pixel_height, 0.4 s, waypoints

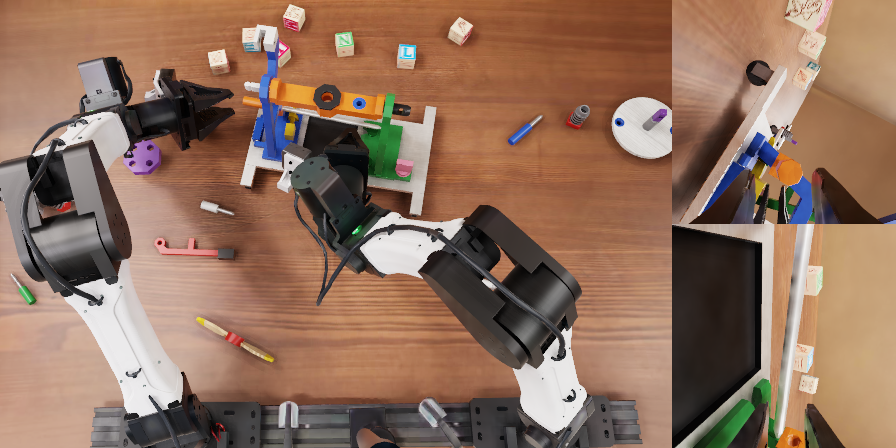R 15 815 396, 9 38 92, 3 -92 38, 18. L -189 818 463, 85 31 43, 8 -88 47, 30. Camera 886, -1 95 30, 100 1 0

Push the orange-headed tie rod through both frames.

R343131069493499515499 L225103068500500500501
